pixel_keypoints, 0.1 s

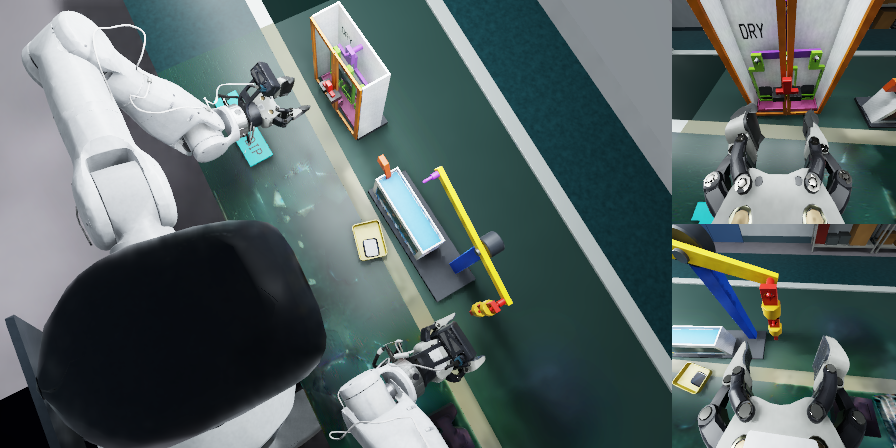R 257 220 976, 80 -39 45, 52 83 -20, 90. L -88 -300 1168, 83 -43 36, 52 83 -19, 59. Camera 1213, 0 -23 -97

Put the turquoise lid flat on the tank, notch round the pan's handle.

R586714500 L407341503460338509443296510
